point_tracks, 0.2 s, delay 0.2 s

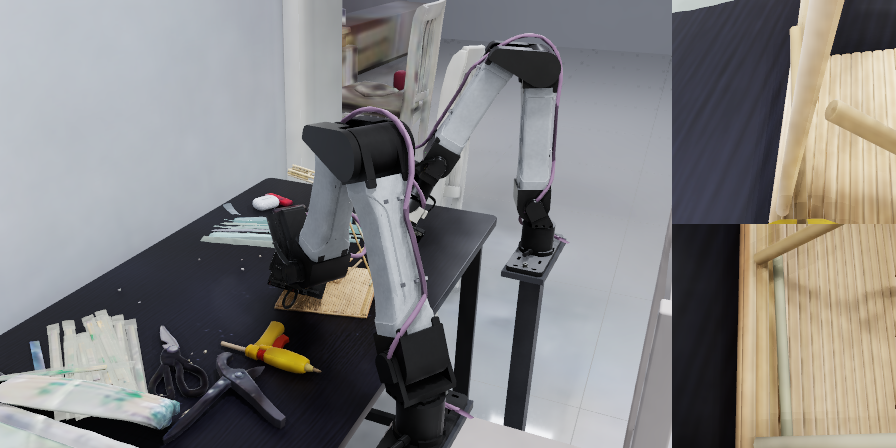R 83 71 1357, -46 84 -30, -88 -48 0, 10. L -69 91 1299, -7 9 99, 95 30 4, 2. Camera 625, 0 -92 -40
0: (406.4, 208.8, 1.392)
1: (386.3, 264.9, 1.357)
2: (372.4, 257.3, 1.357)
10: (299.1, 272.4, 1.180)
11: (304.0, 275.7, 1.299)
12: (292.3, 272.1, 1.299)

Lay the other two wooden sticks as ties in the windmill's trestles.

0: (407.8, 206.7, 1.400)
1: (388.9, 262.7, 1.363)
2: (372.8, 253.9, 1.363)
10: (298.9, 273.1, 1.179)
11: (303.5, 276.2, 1.298)
12: (293.1, 273.0, 1.298)
